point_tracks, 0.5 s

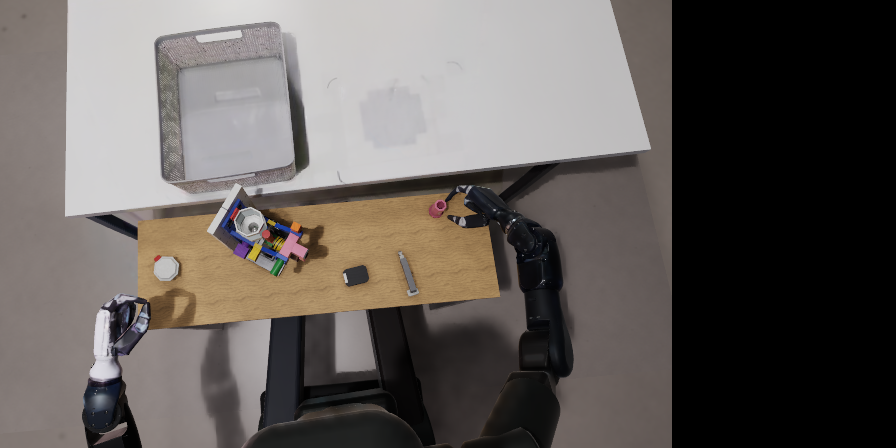R 267 -36 1144, -92 12 38, -4 -98 22, 34, tips -55 87 161, -59 140 173, -48 91 112, -66 101 104, -85 106 97. L -340 140 870, 83 -56 5, -54 -82 -16, 0, tips -4 105 160, -6 136 166, 13 109 112, 26 107 111, 47 108 113. Camera 1061, -1 -22 -97
0: (502.4, 201.5, 1.098)
1: (450.2, 219.8, 1.138)
2: (448.1, 197.5, 1.150)
3: (-0.055, 0.087, 0.161)
4: (-0.059, 0.140, 0.173)
5: (-0.048, 0.091, 0.112)
6: (-0.066, 0.101, 0.104)
7: (-0.085, 0.106, 0.097)
10: (89.6, 340.2, 0.864)
11: (143.3, 297.6, 0.868)
12: (150.2, 306.7, 0.872)
13: (-0.004, 0.105, 0.160)
14: (-0.006, 0.136, 0.166)
15: (0.013, 0.109, 0.112)
16: (0.026, 0.107, 0.111)
17: (0.047, 0.108, 0.113)

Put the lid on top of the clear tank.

0: (507.6, 200.7, 1.095)
1: (455.1, 220.4, 1.134)
2: (452.8, 195.4, 1.147)
3: (-0.055, 0.087, 0.160)
4: (-0.059, 0.140, 0.172)
10: (89.6, 340.2, 0.864)
11: (143.4, 297.7, 0.868)
12: (150.1, 306.6, 0.872)
